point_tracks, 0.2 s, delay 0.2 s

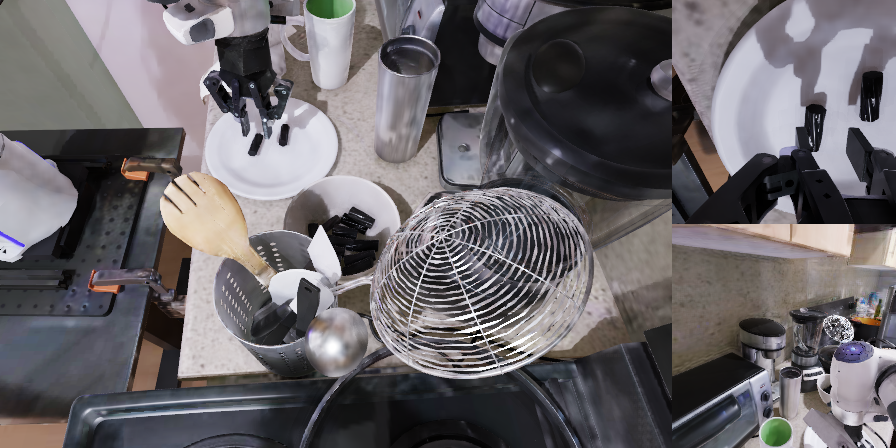R -130 -156 659, -1 64 76, 98 15 -12, 33. Camera 546, -1 -48 -88
0: (244.5, 59.2, 0.567)
1: (241.4, 127.2, 0.662)
2: (272.3, 131.1, 0.656)

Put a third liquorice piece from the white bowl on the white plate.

0: (264.9, 59.2, 0.491)
1: (255.7, 128.2, 0.595)
2: (297.6, 138.9, 0.583)
